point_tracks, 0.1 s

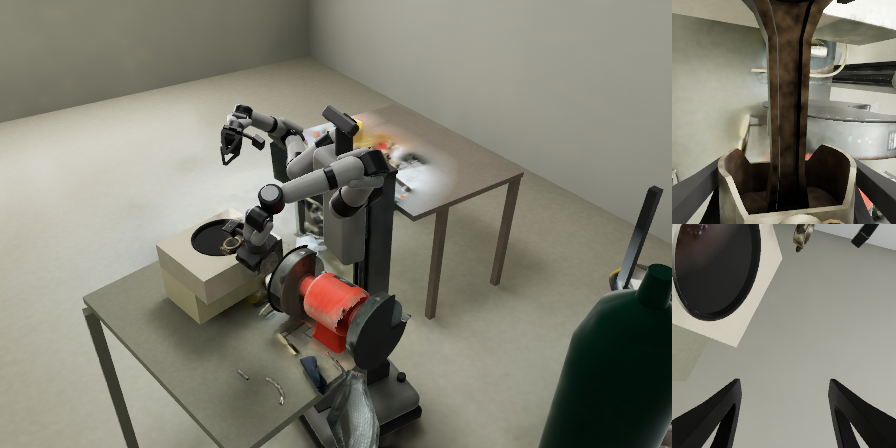R -359 -218 1929, -16 84 -52, 19 -49 -85, 56. L -213 104 1672, 1 51 86, 60 -69 41, 67. Base. Camera 1316, 0 -83 -56
0: (235.1, 129.4, 1.991)
1: (225.7, 163.9, 1.961)
2: (226.4, 150.2, 1.897)
10: (255.3, 240.0, 1.569)
11: (270.5, 250.0, 1.690)
12: (250.5, 271.8, 1.655)
base: (0.000, 0.000, 0.000)

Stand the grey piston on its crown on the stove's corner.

0: (233.1, 132.8, 1.989)
1: (226.2, 167.4, 1.953)
2: (225.9, 152.6, 1.890)
10: (253.4, 231.8, 1.583)
11: (264.3, 246.6, 1.695)
12: (253.7, 257.9, 1.678)
